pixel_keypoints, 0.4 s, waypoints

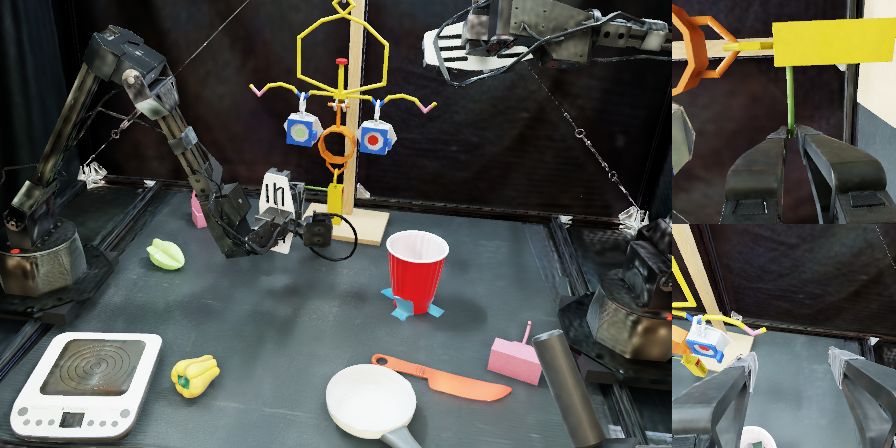R 193 -232 937, 0 -3 100, 100 -5 -1, 53. L -65 -64 1166, 42 -44 79, -3 87 49, 3. Camera 618, 4 -88 -47

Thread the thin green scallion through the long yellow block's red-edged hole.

R647238500606270500652266500 L435490500467455499467443501
